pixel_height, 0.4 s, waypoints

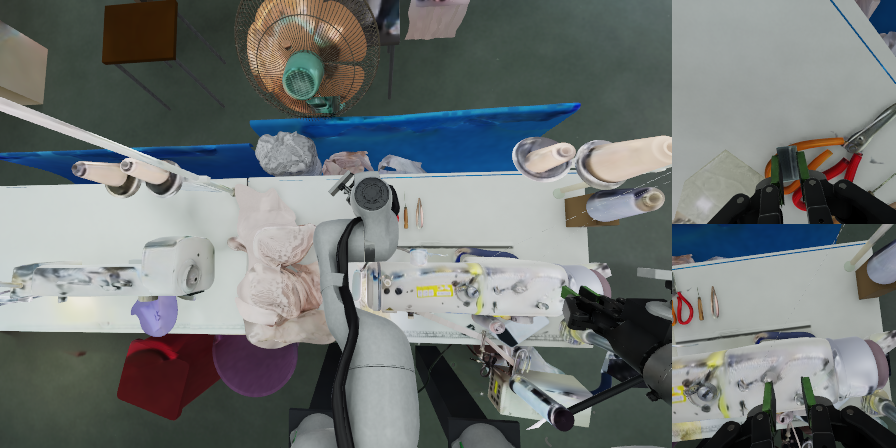R 390 544 -97, -1 94 34, 100 1 0, 28. L 21 871 84, 1 100 -2, 62 1 78, 17. Camera 912, -9 99 6, 100 9 0

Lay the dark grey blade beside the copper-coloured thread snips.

R577294368500500500501 L397219052497557498483
